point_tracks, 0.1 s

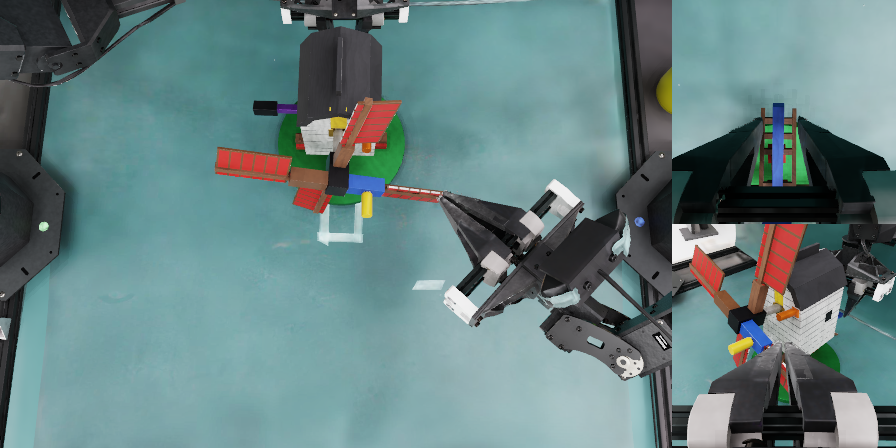R 113 -21 584, -70 -64 33, 70 -70 14, 0. L 12 -252 781, 3 20 98, 100 0 -3, 25. Camera 786, -2 -22 -98
0: (548.6, 284.0, 0.544)
1: (443.0, 209.5, 0.582)
2: (456.7, 195.5, 0.585)
10: (343.1, -21.8, 0.664)
11: (361.8, 33.2, 0.781)
12: (327.7, 33.6, 0.782)

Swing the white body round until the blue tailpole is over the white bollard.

10: (342.6, -12.4, 0.676)
11: (360.4, 41.4, 0.793)
12: (326.4, 41.0, 0.794)
